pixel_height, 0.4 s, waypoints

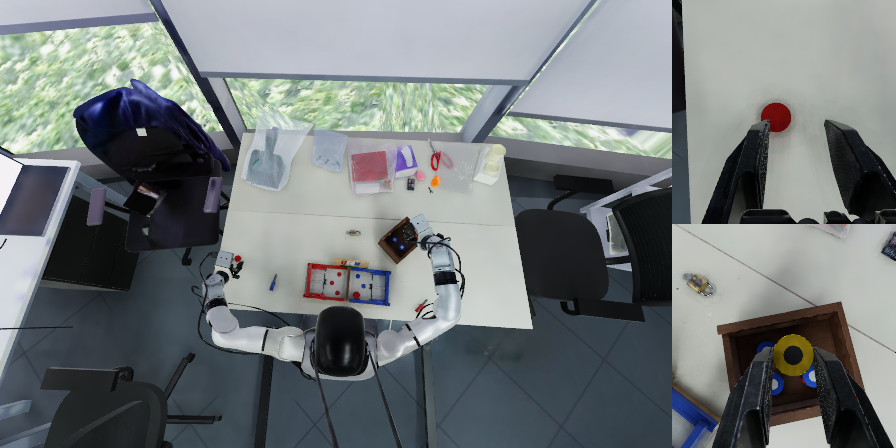R 276 964 303, -31 76 56, 87 0 49, 25. L -368 1076 214, 17 74 65, 97 -2 -22, 37. Camera 1122, 1 95 32, 100 -1 0

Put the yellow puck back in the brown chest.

R410227131501515502475 L236262044499500502499
